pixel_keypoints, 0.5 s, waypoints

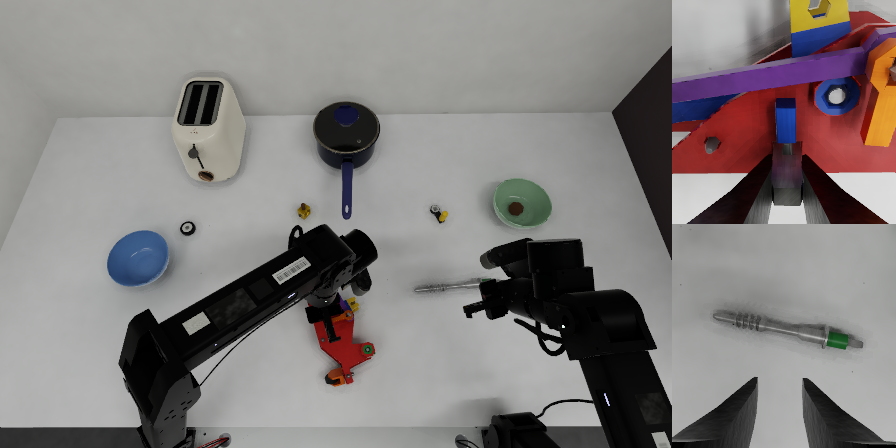R 272 115 665, -12 3 99, 96 -25 12, 25. L -40 159 739, -12 46 88, 30 86 -42, 14. Camera 805, -1 -44 -90

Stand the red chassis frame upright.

R653604655586602575600576603 L474577431480620443476605438
